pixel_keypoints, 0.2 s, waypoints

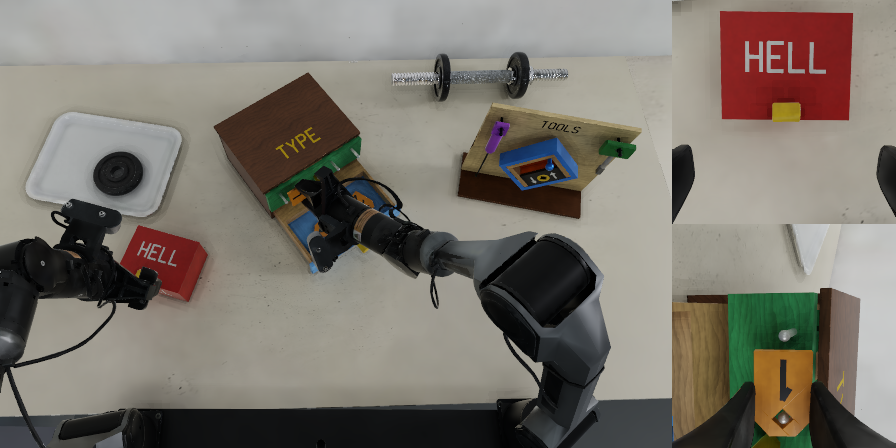R -49 -51 847, -69 -40 60, -24 -66 -71, 29. L -317 78 734, 7 14 99, 96 25 -10, 104. Camera 865, 1 -38 -92

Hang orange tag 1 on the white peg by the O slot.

R518490505471461501465437510 L238575501326597501247562501
